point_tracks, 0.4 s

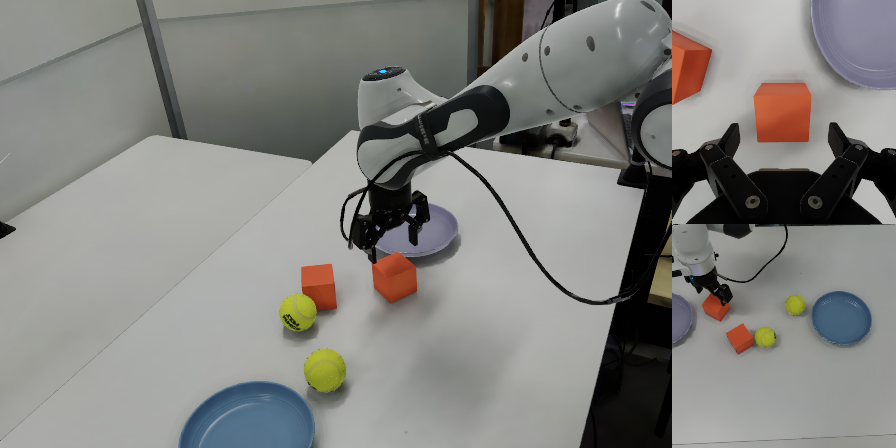R 106 54 1131, 10 83 55, 87 -34 36, 89. Camera 760, -9 -83 -55
0: (390.2, 198.0, 1.065)
1: (368.5, 263.9, 1.111)
2: (417.4, 242.9, 1.151)

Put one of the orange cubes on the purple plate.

0: (391.9, 217.5, 1.087)
1: (370.6, 281.5, 1.133)
2: (418.4, 260.2, 1.172)
